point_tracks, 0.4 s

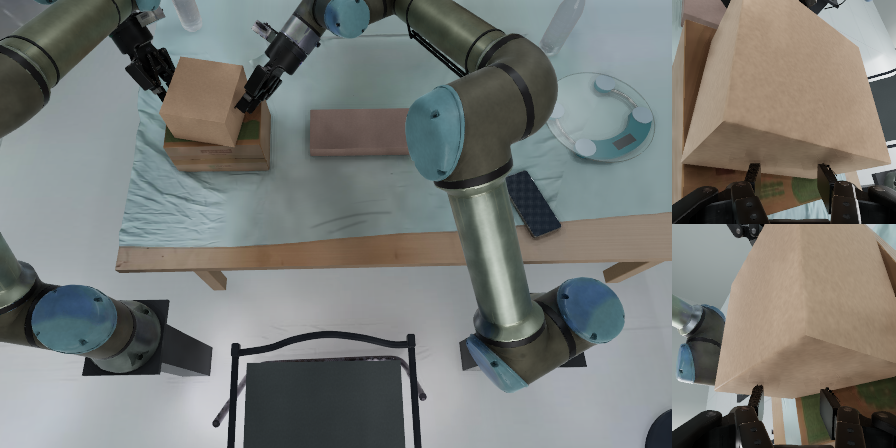R -199 -259 994, -64 74 20, 10 -18 98, 49. L -370 -289 1008, 45 78 44, -15 55 -82, 50. Camera 993, -1 -39 -92
0: (279.4, 62.9, 0.969)
1: (241.6, 105.9, 0.960)
2: (250.9, 108.3, 1.028)
10: (137.1, 44.6, 0.955)
11: (164.1, 100.6, 0.979)
12: (178.1, 90.8, 1.036)

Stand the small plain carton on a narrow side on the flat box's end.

0: (277.1, 62.4, 0.969)
1: (239.0, 105.3, 0.959)
2: (248.6, 107.7, 1.028)
10: (139.4, 44.8, 0.954)
11: (166.3, 100.9, 0.978)
12: (180.4, 90.9, 1.036)
